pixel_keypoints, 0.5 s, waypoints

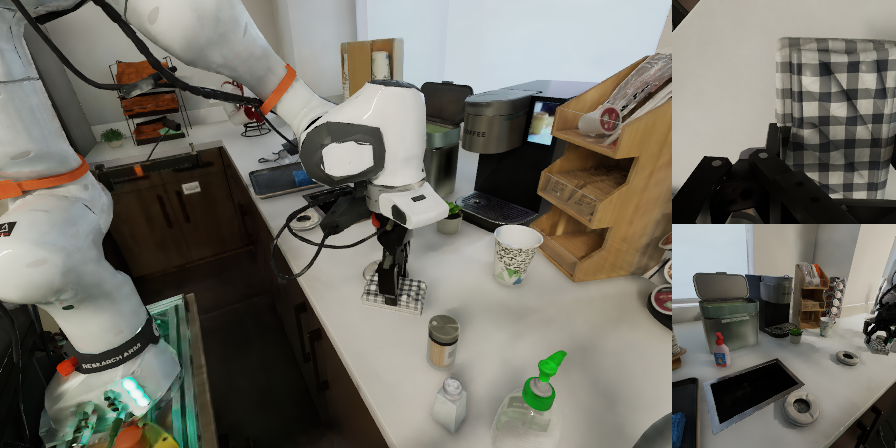R 107 117 590, 9 88 47, 37 -47 80, 66. Camera 484, -9 -87 -49

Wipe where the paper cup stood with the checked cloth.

R553566534551656563556630506
